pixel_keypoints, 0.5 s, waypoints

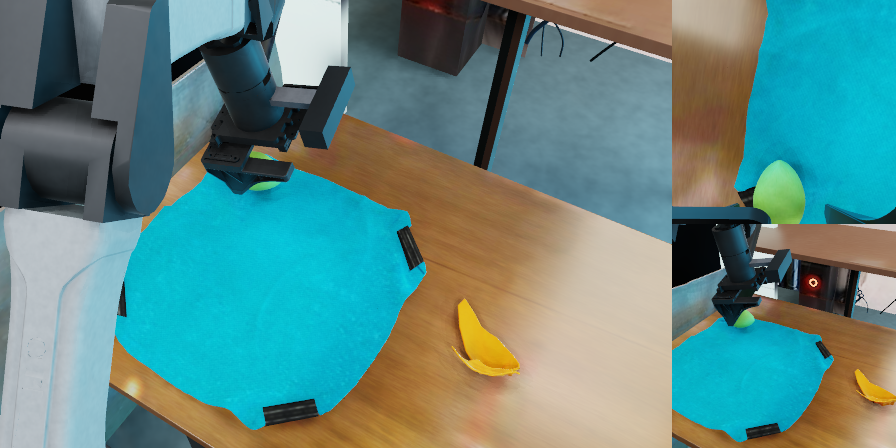R -105 -74 795, 20 57 79, -31 81 -50, 74. Camera 610, 0 -63 -77

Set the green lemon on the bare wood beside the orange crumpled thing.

R383313519431377515403461521
